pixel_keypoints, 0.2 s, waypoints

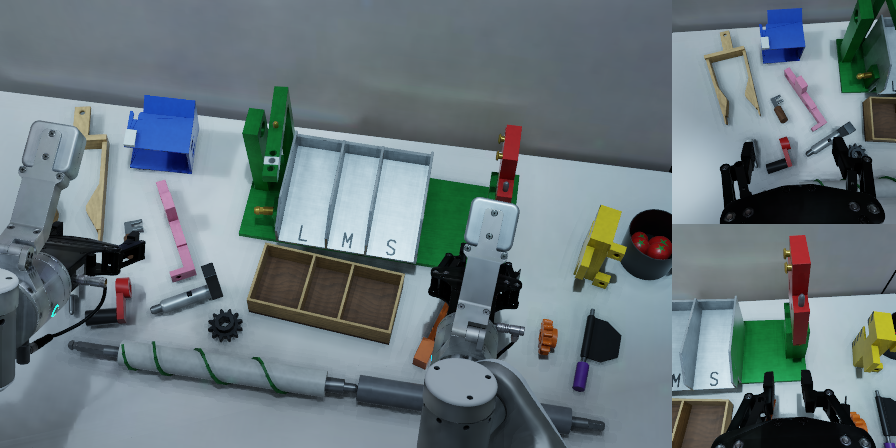R 148 37 1022, 20 -49 85, 98 15 -14, 24. L -240 14 975, 10 -26 96, 99 13 -7, 71. Camera 1043, 0 -49 -87

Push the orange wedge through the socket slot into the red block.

R611688497604584498642595499 L212578500
